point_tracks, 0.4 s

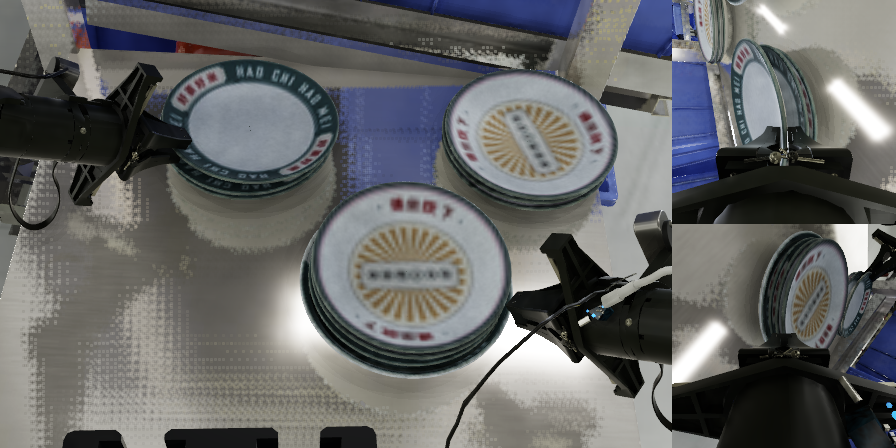R 169 76 776, -61 -1 79, -49 -78 -39, 0. L -169 -81 901, 67 3 74, -54 71 45, 6. Camera 762, 4 -57 -82
0: (649.0, 324.7, 0.681)
1: (532.4, 318.9, 0.780)
2: (523.3, 302.0, 0.772)
10: (66.9, 131.7, 0.812)
11: (166.0, 154.4, 0.907)
12: (177.5, 135.0, 0.896)

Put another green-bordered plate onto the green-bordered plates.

0: (647.4, 327.9, 0.680)
1: (530.7, 322.2, 0.779)
2: (521.6, 305.2, 0.771)
10: (64.8, 138.4, 0.818)
11: (164.2, 158.2, 0.912)
12: (173.0, 143.6, 0.903)
